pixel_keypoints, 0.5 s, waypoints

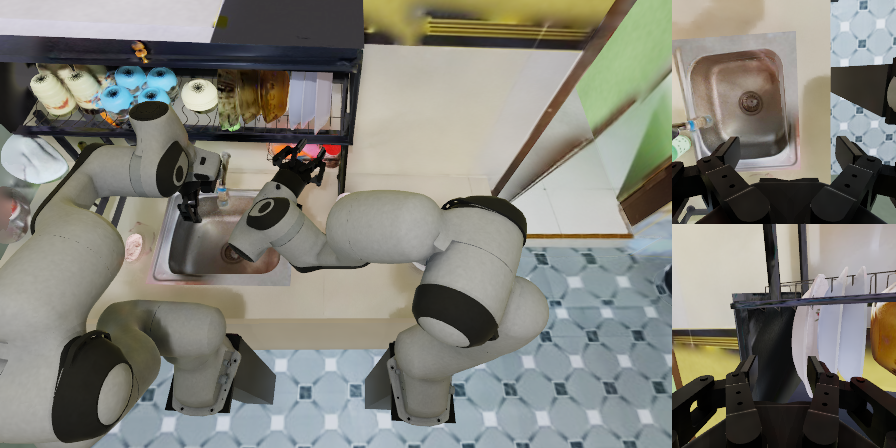R -62 -191 933, 43 -77 46, -90 -43 11, 45. L -353 -49 958, -2 49 87, -5 87 -49, 85. Camera 1312, 2 -49 -87

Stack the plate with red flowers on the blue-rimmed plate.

R443427491476381490453369493
